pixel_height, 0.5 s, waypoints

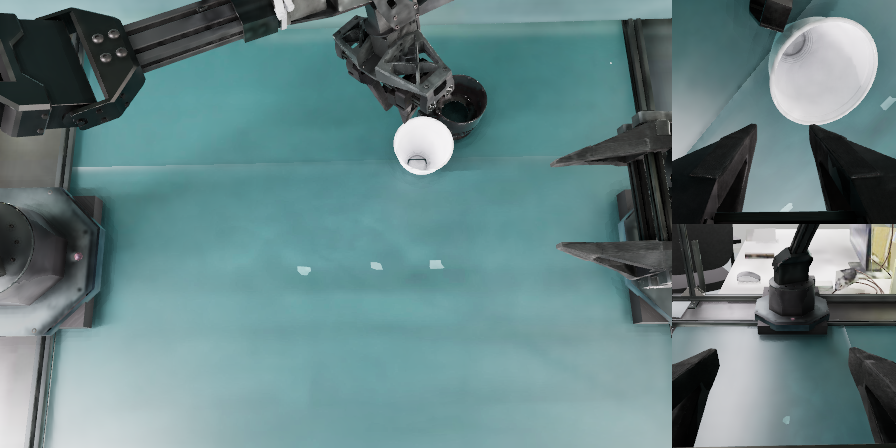R 195 495 150, -100 -1 -3, -3 -2 100, 69. L 65 681 336, 21 95 -22, 68 -30 -67, 27. Camera 811, -2 97 26, 100 2 0

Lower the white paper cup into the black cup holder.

R572203316500500500500 L403117094500501501499
